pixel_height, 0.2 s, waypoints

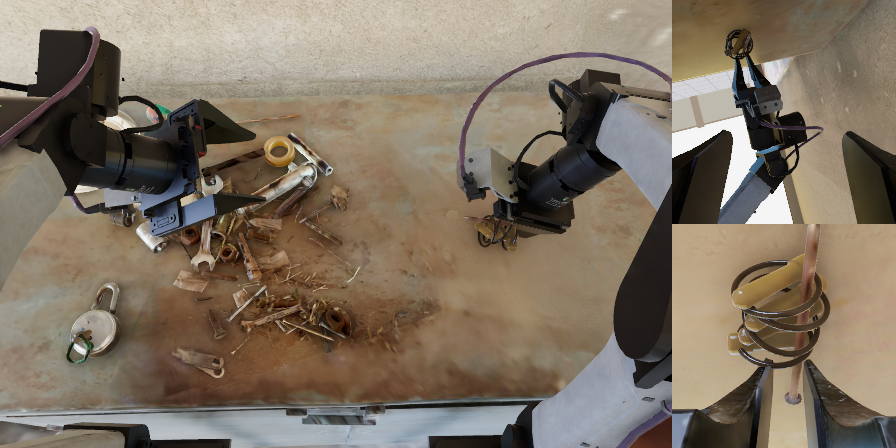R 271 650 313, -30 95 2, 9 0 100, 19. L -101 487 304, 58 76 31, -16 -26 95, 72. Camera 692, 0 90 44, 100 0 0

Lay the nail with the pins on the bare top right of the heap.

R531215075499500501501 L247170206500499500501
